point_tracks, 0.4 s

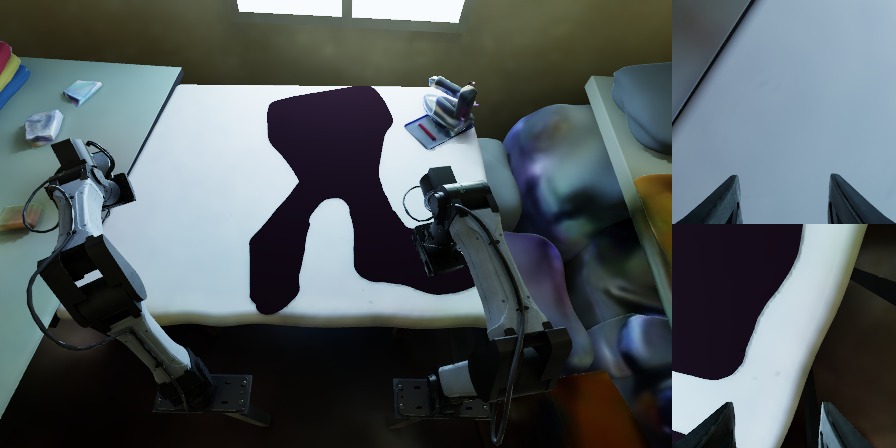R 199 83 787, 0 49 87, 27 84 -48, 43. L -543 -71 927, -22 1 98, 91 -35 21, 44. Camera 917, 0 -53 -85
0: (443.4, 236.9, 0.682)
1: (423.6, 250.3, 0.802)
2: (435.0, 276.3, 0.772)
10: (100.9, 191.3, 0.810)
11: (133.2, 191.6, 0.934)
12: (106.8, 200.1, 0.921)

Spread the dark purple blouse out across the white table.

0: (444.6, 239.3, 0.680)
1: (424.4, 254.5, 0.798)
2: (437.0, 280.1, 0.767)
10: (100.9, 191.3, 0.810)
11: (133.3, 191.6, 0.934)
12: (106.7, 200.1, 0.921)
